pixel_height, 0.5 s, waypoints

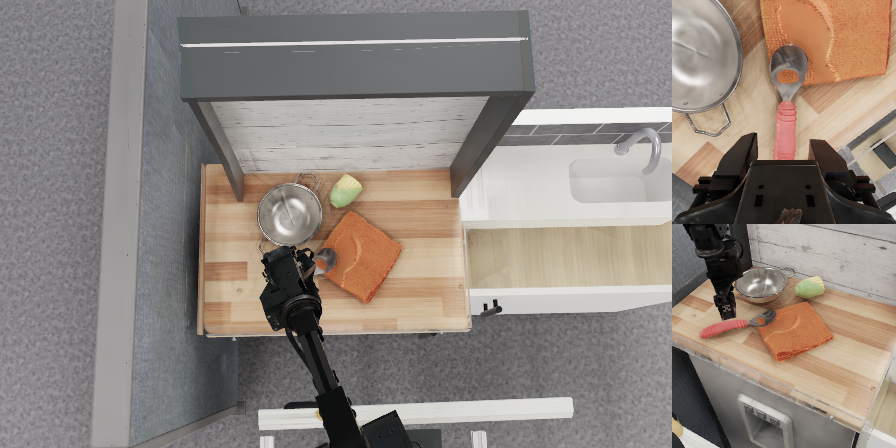R -61 935 113, 0 100 1, 74 0 -67, 43. Camera 996, 0 98 21, 100 0 0

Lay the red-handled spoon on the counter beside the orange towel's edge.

R297287019500500500499
